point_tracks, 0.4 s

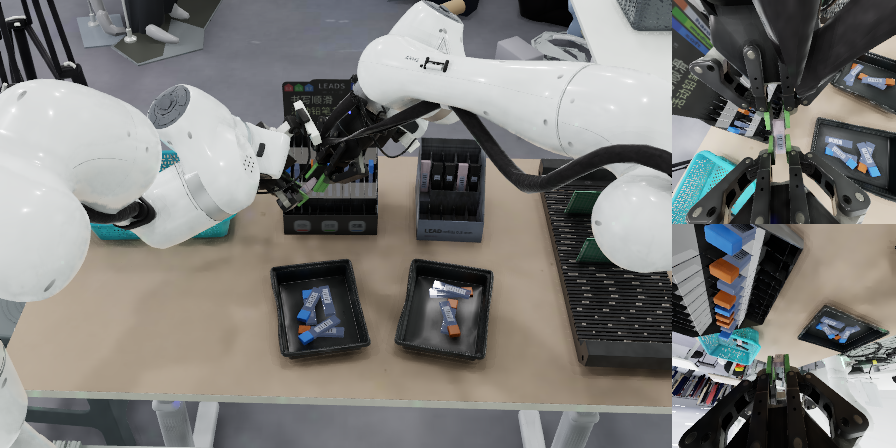R -30 -73 1275, -54 68 51, 46 74 -50, 15. L -66 -52 1274, 45 30 84, 46 74 -50, 15. Camera 968, 0 -74 -68
0: (357.6, 127.0, 1.214)
1: (313.3, 172.7, 1.284)
2: (322.8, 187.8, 1.266)
10: (258.1, 167.1, 1.172)
11: (300.9, 200.6, 1.265)
12: (291.9, 185.5, 1.282)

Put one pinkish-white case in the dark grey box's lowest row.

0: (357.5, 127.8, 1.214)
1: (315.4, 176.8, 1.280)
2: (320.8, 185.3, 1.270)
10: (257.6, 167.3, 1.171)
11: (302.3, 203.4, 1.261)
12: (289.2, 181.9, 1.285)
